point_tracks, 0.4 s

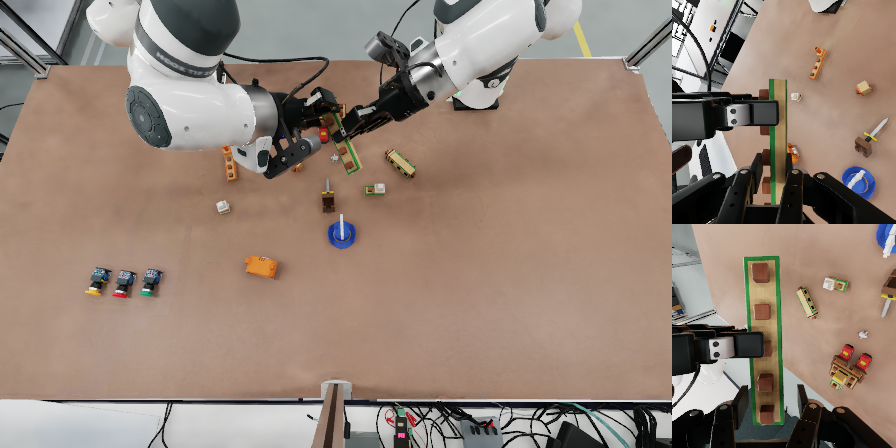R -21 -224 621, 58 -29 77, -71 30 64, 53. L 14 -178 614, -72 32 61, 55 -27 79, 27. Camera 928, -2 -33 -94
0: (284.5, 115.5, 0.530)
1: (338.5, 105.1, 0.598)
2: (314.0, 123.9, 0.645)
10: (392.7, 102.5, 0.541)
11: (349.0, 135.5, 0.632)
12: (336.7, 136.4, 0.596)

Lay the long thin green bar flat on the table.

0: (284.9, 115.5, 0.528)
1: (339.7, 105.0, 0.595)
2: (315.6, 124.1, 0.643)
10: (392.7, 102.6, 0.540)
11: (345.7, 135.8, 0.622)
12: (340.4, 136.2, 0.606)
